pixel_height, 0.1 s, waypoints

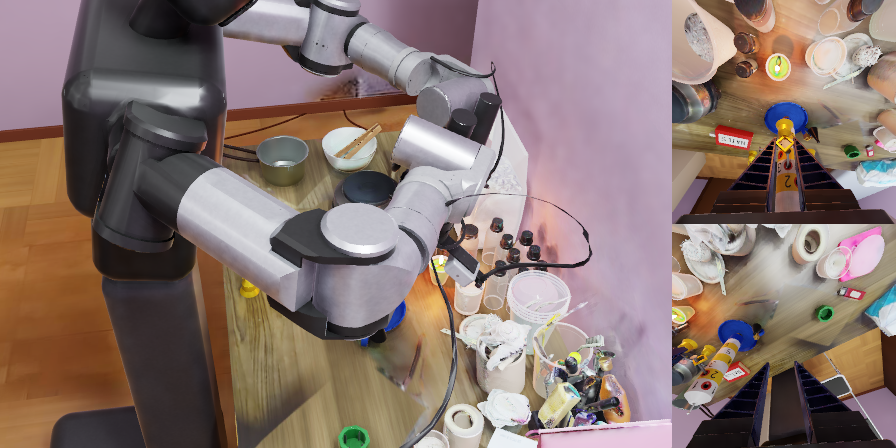R 73 900 825, -16 99 4, -36 -2 -93, 37. L 128 965 1018, -17 98 -8, 42 0 -91, 26. Camera 1110, 0 67 74, 100 0 0

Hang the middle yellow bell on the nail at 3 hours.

R383298212500499500501 L412241147500500500474
